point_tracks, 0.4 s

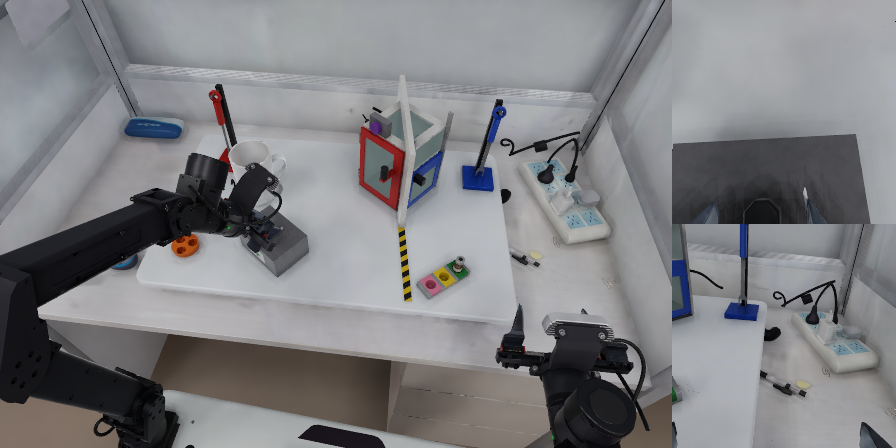R 330 139 657, 17 -71 68, 98 5 -19, 88. L -127 1 804, 50 9 86, 70 55 -46, 41. Camera 710, -2 -62 -78
0: (567.4, 392.4, 0.575)
1: (514.4, 312.3, 0.667)
2: (590.5, 318.5, 0.646)
10: (221.0, 218.3, 0.701)
11: (278.2, 234.0, 0.790)
12: (257.8, 215.9, 0.818)

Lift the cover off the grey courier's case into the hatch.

0: (567.5, 392.4, 0.575)
1: (514.5, 312.3, 0.667)
2: (590.6, 318.5, 0.646)
10: (224.4, 221.1, 0.711)
11: (279.9, 235.9, 0.801)
12: (259.8, 218.7, 0.829)
